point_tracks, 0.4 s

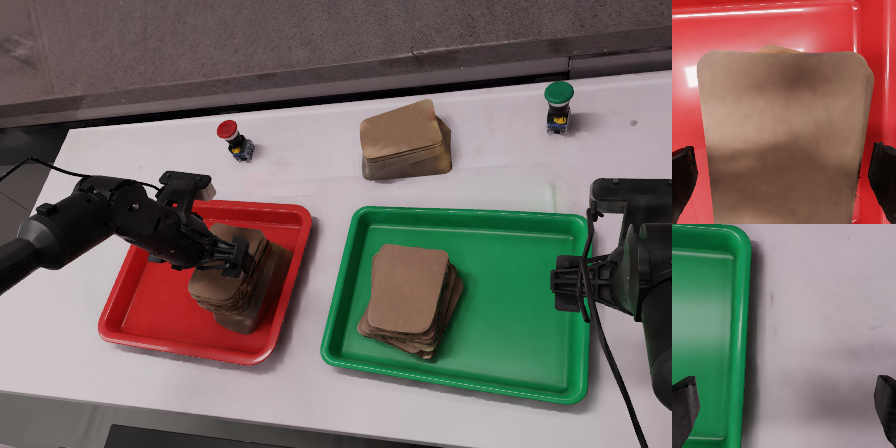R 302 61 564, 36 14 92, 93 1 -36, 99. L -167 52 799, 36 33 87, 90 12 -42, 99. Camera 716, -31 -48 -82
0: (658.1, 280.0, 0.453)
1: (572.9, 282.5, 0.585)
2: (707.5, 288.5, 0.542)
10: (165.8, 233.8, 0.695)
11: (253.9, 267.1, 0.774)
12: (185.4, 254.7, 0.824)

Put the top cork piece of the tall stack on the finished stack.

0: (658.1, 280.1, 0.453)
1: (572.8, 282.8, 0.585)
2: (707.8, 288.6, 0.542)
10: (163.1, 231.5, 0.690)
11: (245.3, 264.0, 0.774)
12: (189.3, 254.0, 0.815)
